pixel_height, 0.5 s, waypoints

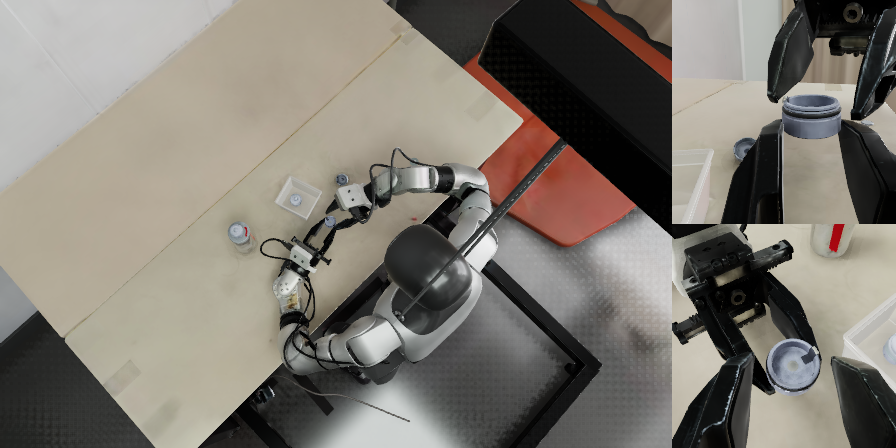R -3 1281 385, -77 55 -33, -38 1 92, 37. L -13 1301 376, 56 -20 81, 82 -1 -57, 26. Camera 1392, 0 96 28, 100 0 0

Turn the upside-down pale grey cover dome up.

R339212116500499499501 L329225092500500500474
